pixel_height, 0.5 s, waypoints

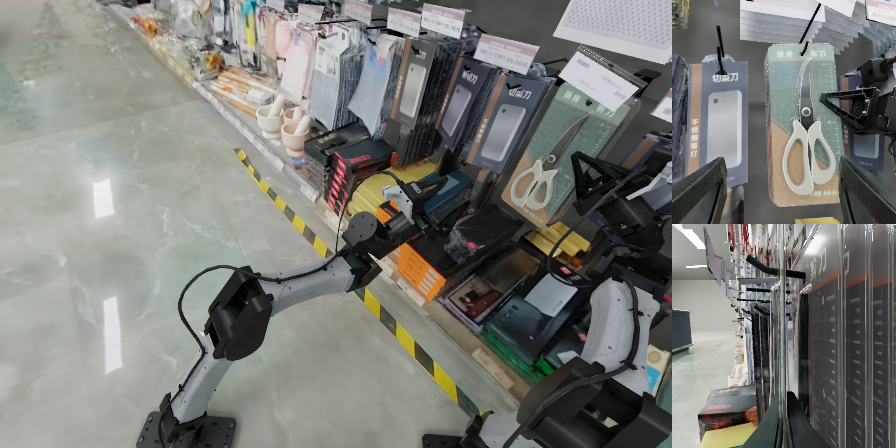R 437 289 450, -39 -33 86, 91 3 42, 3. L 235 373 452, 77 -57 29, 36 1 -93, 67. Camera 821, 2 72 70, 100 -3 0

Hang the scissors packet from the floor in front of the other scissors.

R582158534501500500514 L452193448500500500531
